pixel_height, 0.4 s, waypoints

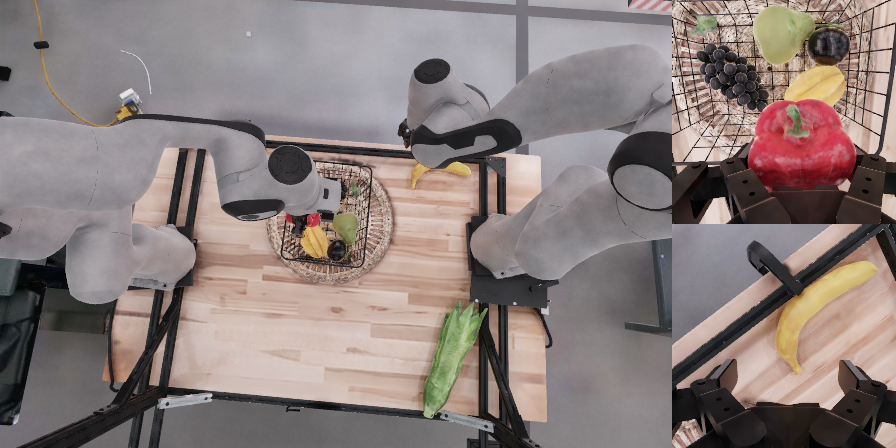R 238 1008 404, 15 98 -13, 75 -20 -63, 85. L -79 926 214, -1 100 -2, -10 -2 -99, 58. Camera 1130, 0 98 20, 100 0 0

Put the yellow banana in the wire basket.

R421154121500500500501 L306205206502502499460
